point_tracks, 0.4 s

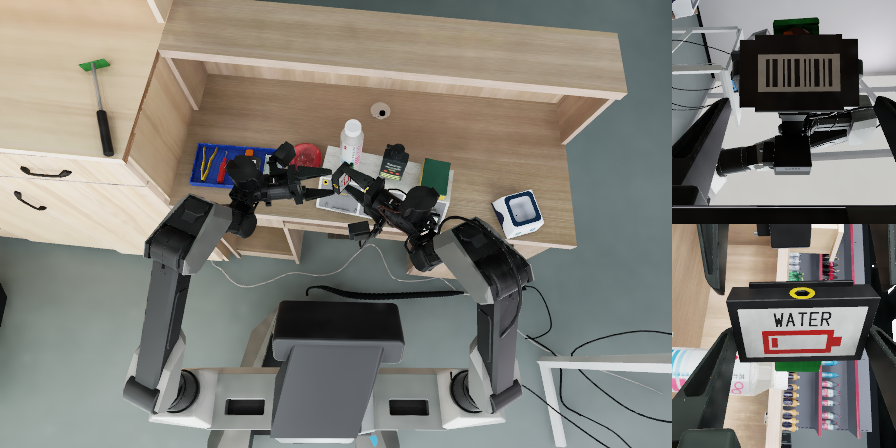R 24 -97 821, -80 -56 24, -5 -33 -94, 76. L -17 -89 819, 99 -10 -2, -5 -33 -94, 91. Camera 1018, 1 -33 -94
0: (393.2, 209.6, 0.793)
1: (347.4, 188.5, 0.866)
2: (346.4, 168.8, 0.776)
10: (272.6, 188.3, 0.821)
11: (325.9, 170.7, 0.766)
12: (329.7, 193.3, 0.871)

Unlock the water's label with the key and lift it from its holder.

0: (393.1, 209.7, 0.792)
1: (347.2, 184.6, 0.847)
2: (346.6, 173.4, 0.795)
10: (278.8, 187.6, 0.821)
11: (332.7, 170.2, 0.767)
12: (335.5, 192.6, 0.870)
